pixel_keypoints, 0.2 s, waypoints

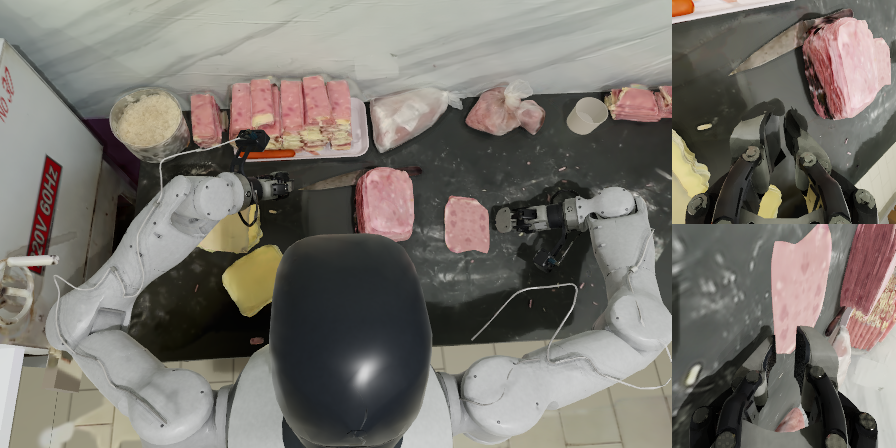R 403 0 1121, -84 14 53, -55 -32 -78, 16. L -104 -87 1015, 57 -17 80, 82 8 -57, 0. Camera 1082, 0 -34 -94

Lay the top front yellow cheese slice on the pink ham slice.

R730481456675496456672490461 L412449515451435516445438516
